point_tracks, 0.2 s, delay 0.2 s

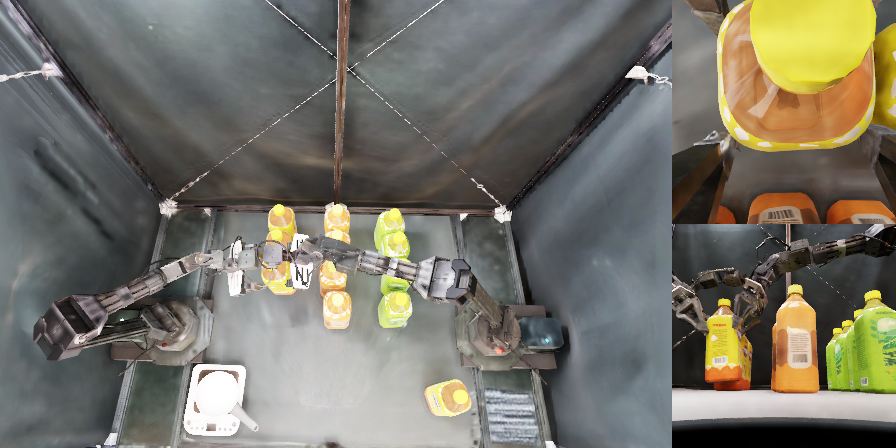R -139 134 1140, -48 36 80, -1 -92 40, 68. L -209 144 1154, 69 24 68, -7 -92 39, 68. Camera 1251, 2 -43 -90
0: (305.4, 258.4, 1.044)
1: (287.6, 285.1, 1.123)
2: (288.8, 255.9, 1.158)
10: (228.9, 266.4, 1.072)
11: (264.8, 258.8, 1.171)
12: (264.7, 287.9, 1.137)

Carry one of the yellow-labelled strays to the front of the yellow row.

0: (304.6, 262.6, 1.061)
1: (287.1, 286.2, 1.142)
2: (288.1, 262.6, 1.172)
10: (230.9, 268.9, 1.084)
11: (266.6, 264.4, 1.179)
12: (266.3, 287.9, 1.150)
